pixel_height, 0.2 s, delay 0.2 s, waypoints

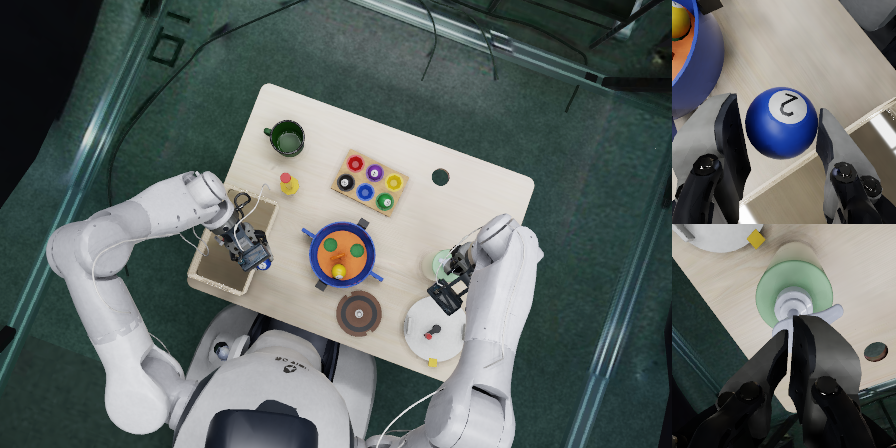R 263 1245 2, -20 97 -17, -65 1 76, 0. L -180 1405 20, 50 63 -60, -80 8 -59, 40. Camera 1535, 0 100 8, 100 0 0

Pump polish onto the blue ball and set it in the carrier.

R456269289500500500500 L271263133497496497460
